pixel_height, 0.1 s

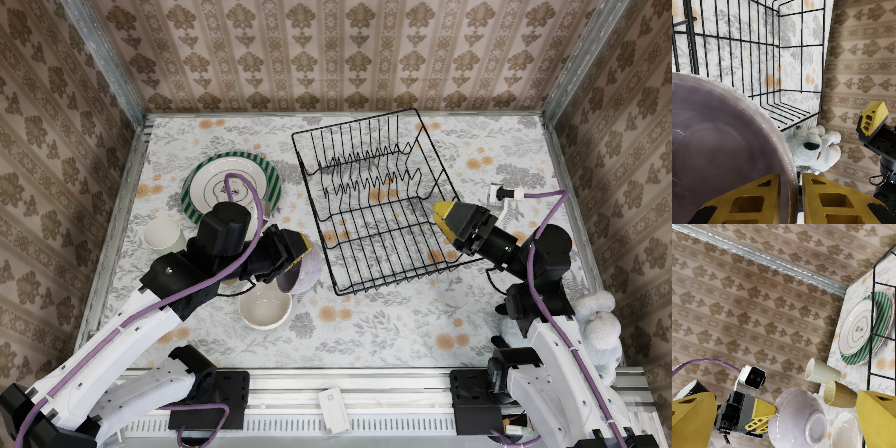R 180 692 412, -81 -3 58, 19 93 31, 72. L -62 733 363, 73 53 42, 52 -84 15, 6. Camera 992, 0 87 49, 100 0 0

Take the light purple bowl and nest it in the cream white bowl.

R441218281492503499501 L290262224501501542494
